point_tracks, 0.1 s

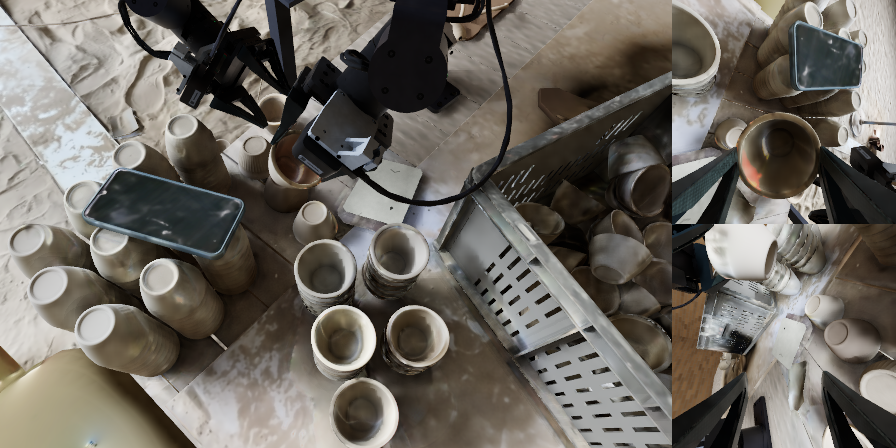R -93 -170 592, 70 71 7, -58 50 64, 65. L -35 -79 473, -63 52 58, -76 -55 -33, 68. Camera 574, 0 -45 -89
0: (209.3, 40.9, 0.583)
1: (285.6, 82.4, 0.565)
2: (256.6, 123.8, 0.619)
10: (378.3, 77.5, 0.403)
11: (273.8, 129.8, 0.459)
12: (335.2, 177.0, 0.488)

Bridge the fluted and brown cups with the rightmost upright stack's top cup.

0: (186.6, 14.4, 0.567)
1: (256.5, 45.4, 0.523)
2: (241.0, 96.5, 0.587)
10: (381.6, 53.0, 0.421)
11: (264.4, 88.4, 0.445)
12: (314.2, 144.4, 0.491)
